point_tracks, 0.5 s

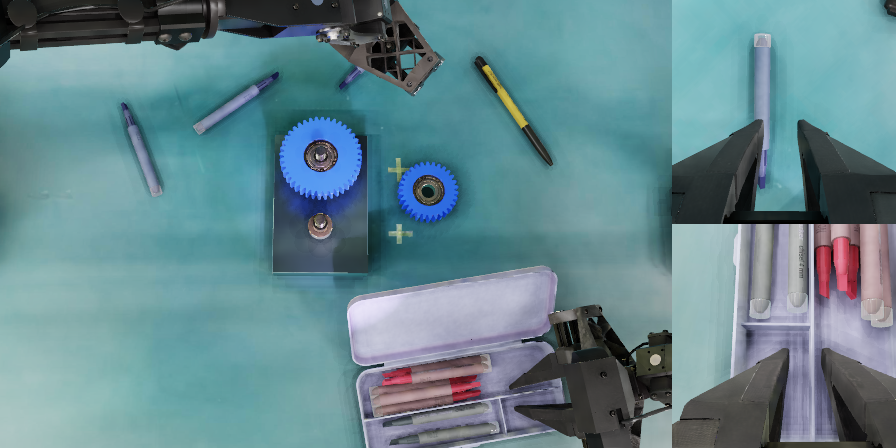R 192 176 772, -68 27 68, -18 -96 20, 16. L 51 -194 789, 28 -10 95, 73 67 -14, 16. Camera 804, 2 -21 -98
0: (635.7, 380.7, 0.691)
1: (528.1, 414.3, 0.768)
2: (519.8, 378.6, 0.776)
10: (355.3, 20.1, 0.675)
11: (397.7, 48.8, 0.787)
12: (371.8, 26.7, 0.792)

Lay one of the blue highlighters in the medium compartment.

0: (634.5, 378.5, 0.694)
1: (527.8, 411.1, 0.772)
2: (519.9, 375.8, 0.780)
10: (352.6, 27.8, 0.695)
11: (390.4, 56.4, 0.808)
12: (365.7, 34.8, 0.813)
